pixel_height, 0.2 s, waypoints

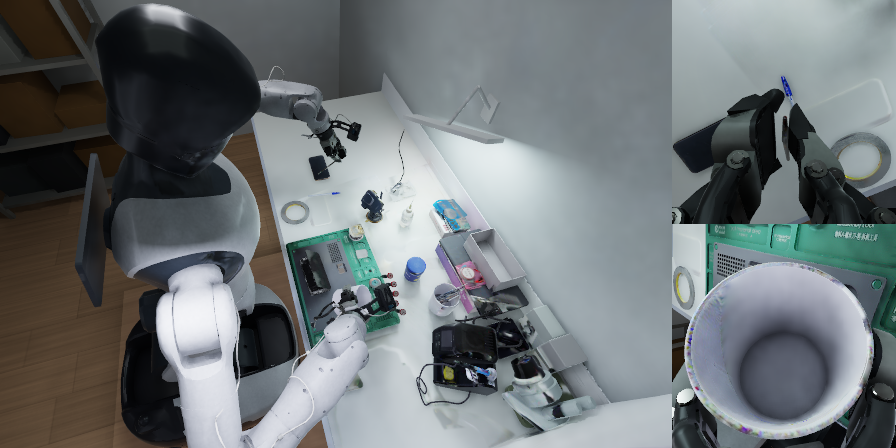R 58 927 378, 12 70 71, 39 62 -68, 94. L 16 881 918, 41 91 -8, -20 1 -98, 3. Camera 1085, 0 82 58, 100 -1 0

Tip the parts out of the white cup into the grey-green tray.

R355290160503490490459 L339159203500500500497
